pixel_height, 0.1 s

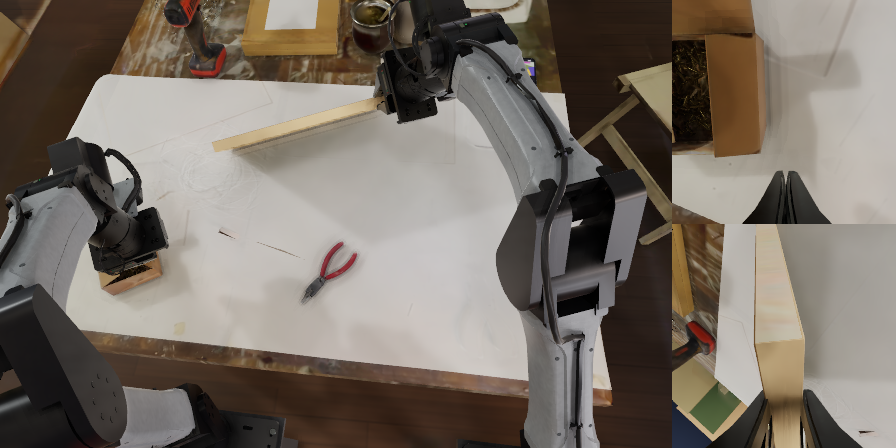R 39 542 509, -43 79 43, 22 56 -80, 17. L -343 630 289, -8 98 17, 93 1 37, 3. Camera 721, -6 88 46, 100 7 0

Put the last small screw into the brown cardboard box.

R383100179500500500496 L124246107501502499497
